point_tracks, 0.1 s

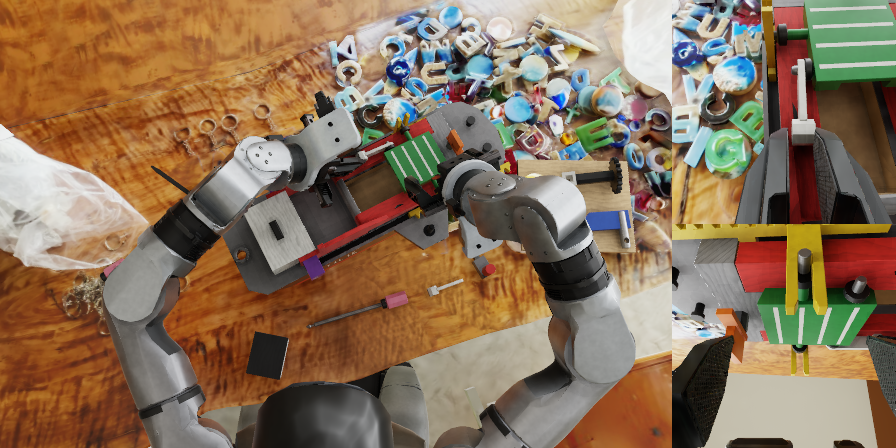R 130 -69 746, -21 -30 93, -91 41 -8, 74. L 30 -89 778, 71 -15 69, 39 89 -21, 11. Camera 846, 0 -23 -97
0: (480.8, 193.3, 0.635)
1: (472.0, 154.7, 0.750)
2: (405.3, 184.3, 0.743)
10: (288.7, 163.7, 0.696)
11: (363.3, 167.0, 0.775)
12: (353.8, 146.4, 0.782)

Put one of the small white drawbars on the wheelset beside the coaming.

0: (477.2, 193.8, 0.628)
1: (455.0, 159.9, 0.742)
2: (410.9, 179.7, 0.736)
10: (288.9, 163.8, 0.696)
11: (365.2, 171.4, 0.774)
12: (351.9, 142.5, 0.784)
